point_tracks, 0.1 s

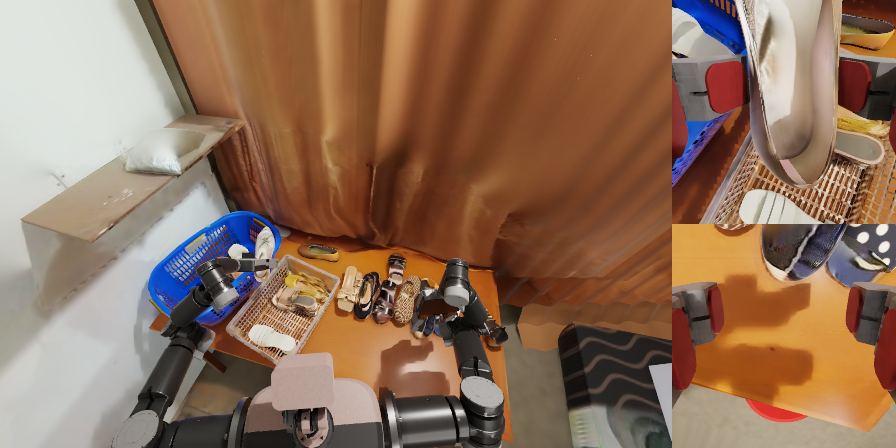R 369 406 1109, 4 68 73, 100 -8 1, 106. L -308 164 1170, 10 11 99, 99 3 -10, 39. Camera 1268, -4 -67 -74
0: (434.9, 312.3, 1.021)
1: (412.7, 326.9, 1.108)
2: (444.0, 324.4, 1.109)
10: (251.6, 264.0, 1.052)
11: (269.8, 263.2, 1.167)
12: (256.2, 262.7, 1.173)

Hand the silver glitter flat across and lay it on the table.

0: (434.9, 312.3, 1.021)
1: (412.7, 326.8, 1.108)
2: (444.0, 324.4, 1.109)
10: (270.5, 276.9, 1.028)
11: (285.5, 277.6, 1.141)
12: (280.7, 276.2, 1.146)
